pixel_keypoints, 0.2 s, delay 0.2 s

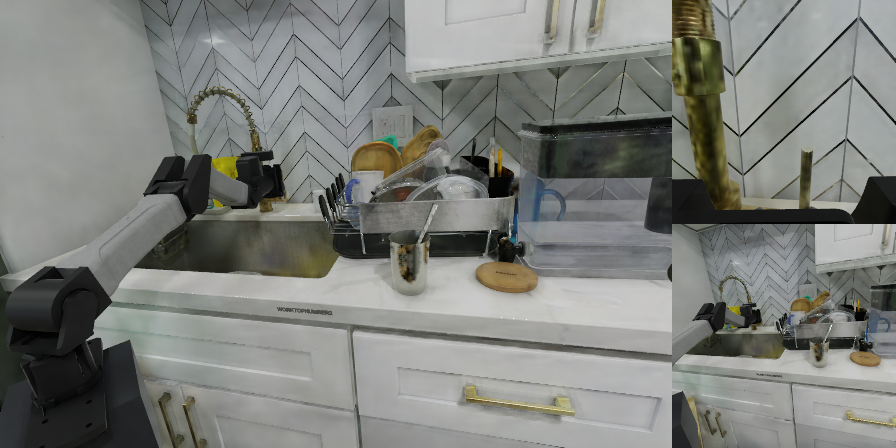R -196 -118 1097, 19 -37 91, 98 -2 -21, 39. Camera 543, -8 -95 -32

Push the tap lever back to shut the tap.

R421443463426432470445431469
